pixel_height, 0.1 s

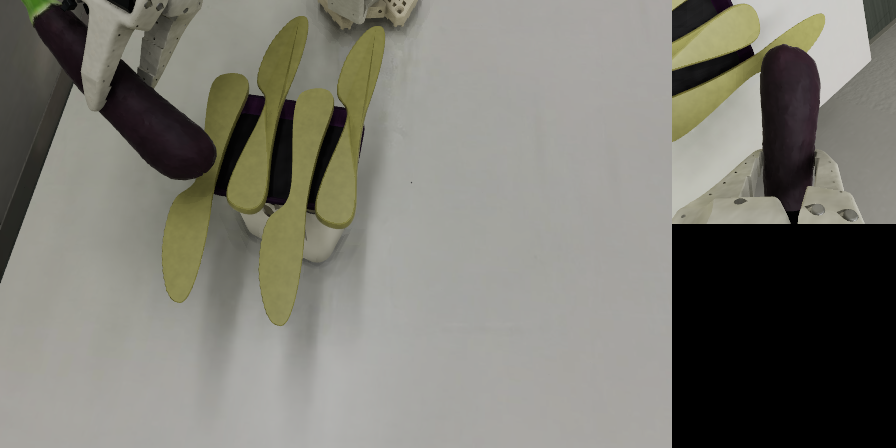R -138 311 245, -33 82 -47, -46 -57 -67, 33. Camera 495, -1 90 43, 100 1 0

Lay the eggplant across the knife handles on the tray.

R192092180506487497467
